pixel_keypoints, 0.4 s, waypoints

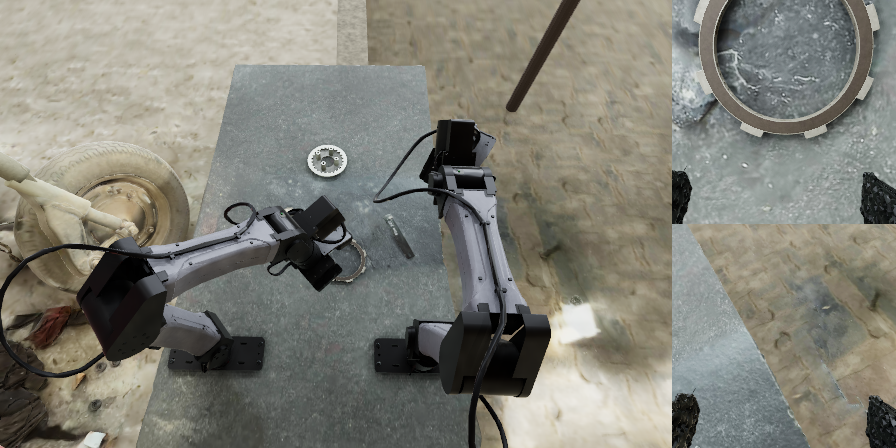R 258 -101 778, 39 -17 90, 83 49 -27, 84. L -40 93 832, 20 33 92, 64 67 -38, 83. Camera 842, 0 -47 -88

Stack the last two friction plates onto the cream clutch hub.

R616434500599411501646447499 L475543531499594525469543526
